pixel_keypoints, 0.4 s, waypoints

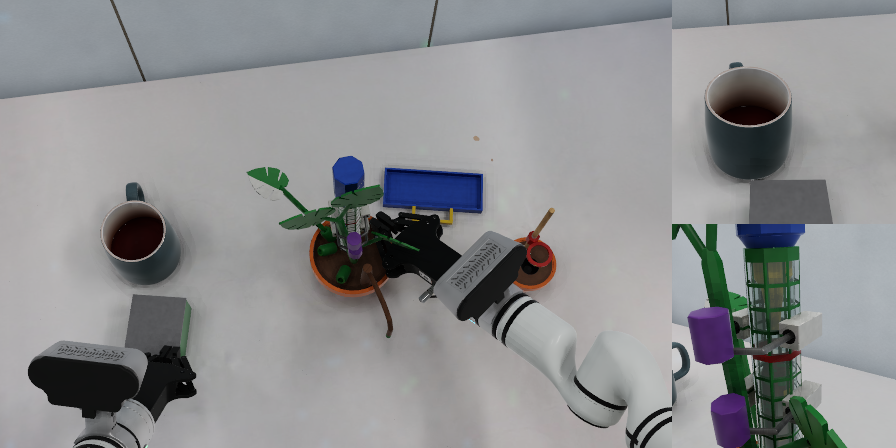R 53 -2 1033, -65 -49 58, 71 -66 24, 5. L -185 147 960, 13 -33 93, 99 8 -11, 4. Camera 1030, 0 -35 -94

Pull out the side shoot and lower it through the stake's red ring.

R615575500538506501550490499 L329741533398649510370641519
